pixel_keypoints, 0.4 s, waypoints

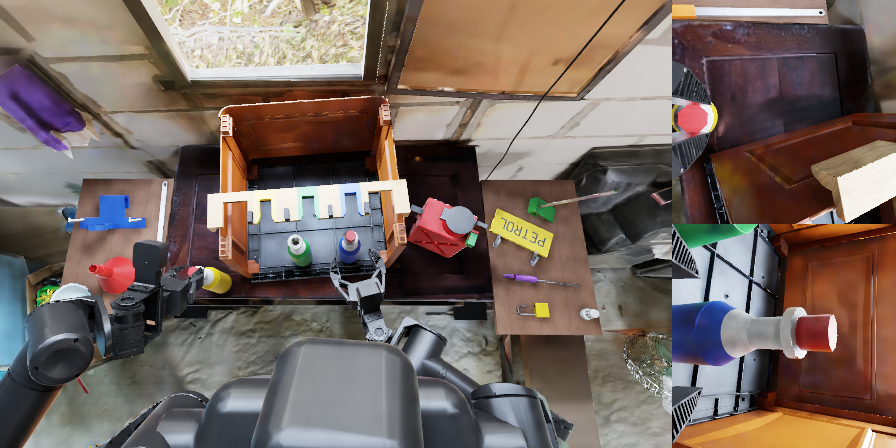R 40 76 951, -25 -77 59, 96 -26 7, 83. L -322 111 831, 8 -23 97, 99 16 -5, 22. Camera 1049, -1 -28 -96

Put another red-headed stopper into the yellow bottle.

R529605500495553500535535500 L331607512364575511355573510
